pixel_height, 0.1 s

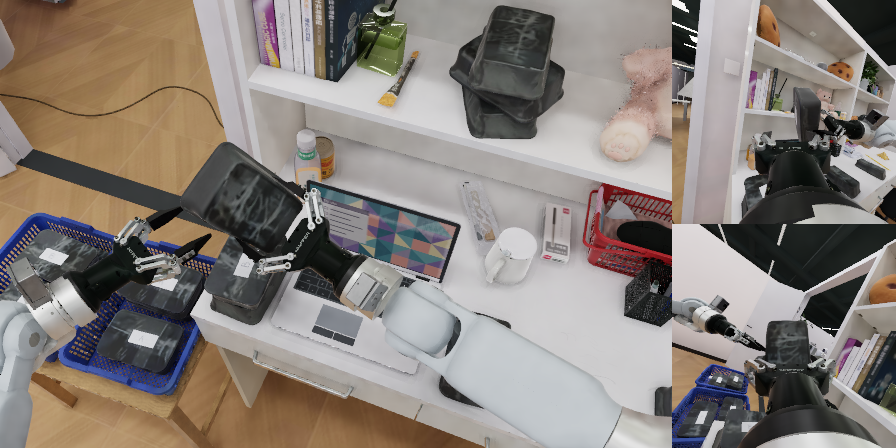R -123 630 466, -79 -8 60, 57 -47 68, 101. L -217 661 459, 76 -1 65, 64 -17 -75, 81. Camera 1003, 0 82 57, 100 0 0

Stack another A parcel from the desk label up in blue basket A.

R253206373500500500459 L202228361492500495501
